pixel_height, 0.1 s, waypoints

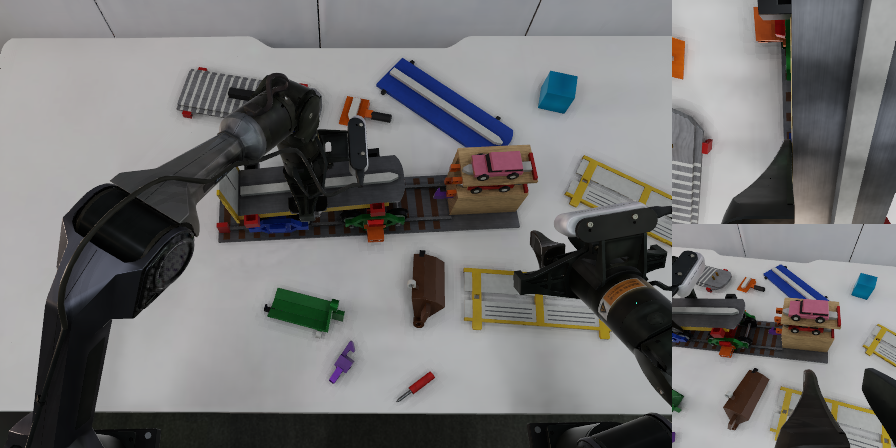R 262 613 235, -15 65 75, 98 0 19, 40. L -43 765 379, 8 100 2, 6 1 -100, 80. Camera 845, -1 92 38, 100 1 0

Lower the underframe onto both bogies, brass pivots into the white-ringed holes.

R557237232500500500499 L311191073498500501459
